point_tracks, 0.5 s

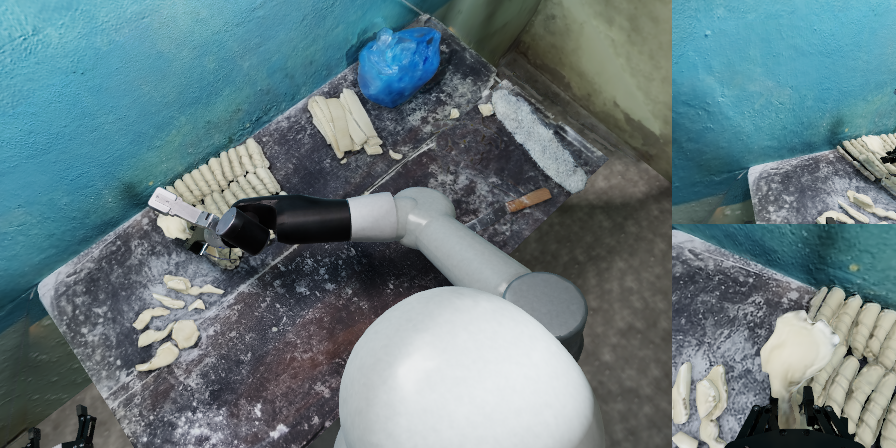R -329 25 980, -63 3 77, 38 -86 34, 23. L -453 329 700, -43 -70 58, 89 -42 16, 69. Camera 1021, 0 -37 -93
0: (214.0, 234.3, 0.887)
1: (187.5, 243.2, 0.972)
2: (196.8, 226.8, 0.987)
10: (63.1, 504.0, 0.631)
11: (85.7, 411.9, 0.707)
12: (30.9, 438.8, 0.693)

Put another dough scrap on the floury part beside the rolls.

0: (190.1, 257.9, 0.928)
1: (165.4, 264.7, 1.011)
2: (173.5, 249.2, 1.025)
